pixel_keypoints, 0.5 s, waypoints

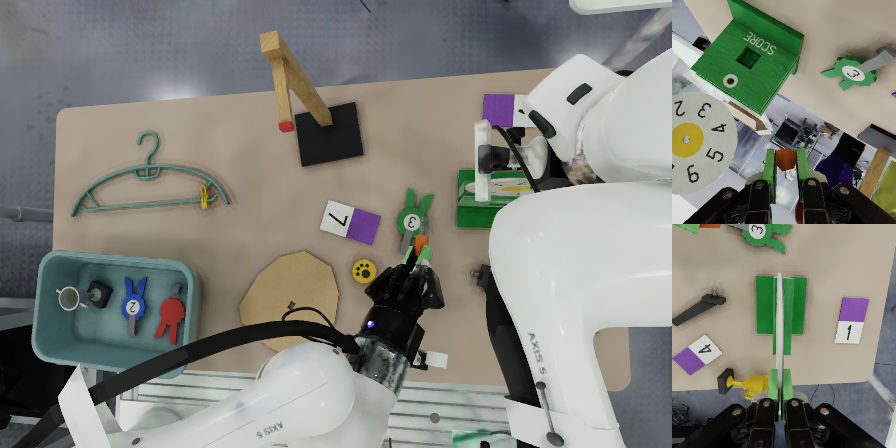R 269 -56 553, 11 5 99, 5 -100 5, 5. L 133 49 683, 43 -77 47, -70 4 71, 20. Camera 860, -19 -6 -98

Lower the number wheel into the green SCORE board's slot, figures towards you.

R751408500707447500708424500 L632645543647549528658549550
